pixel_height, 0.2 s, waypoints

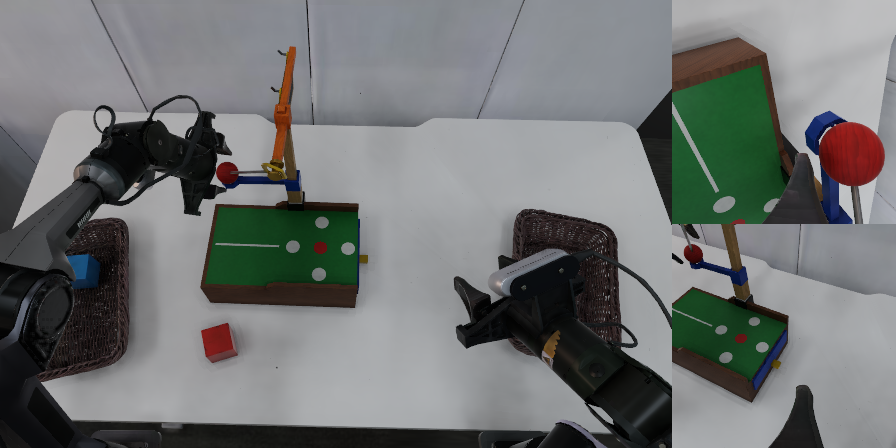R 195 565 233, -35 53 77, 91 -1 42, 61. L -197 678 476, 24 87 42, 14 -46 88, 57. Camera 884, 1 88 48, 100 -1 0

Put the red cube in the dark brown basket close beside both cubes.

R484276319499500500501 L212241192493553532519
